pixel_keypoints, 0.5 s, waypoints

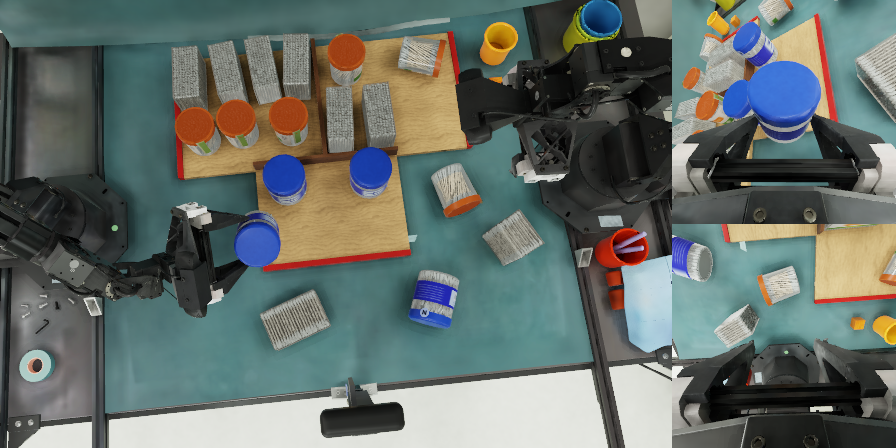R 251 -112 740, -6 21 98, -8 -97 21, 67. L -149 25 836, 77 -26 58, 7 94 32, 62. Camera 930, -1 -21 -98

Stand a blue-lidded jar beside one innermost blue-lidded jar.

R715325501682427500672336501 L368532527442540498434488539
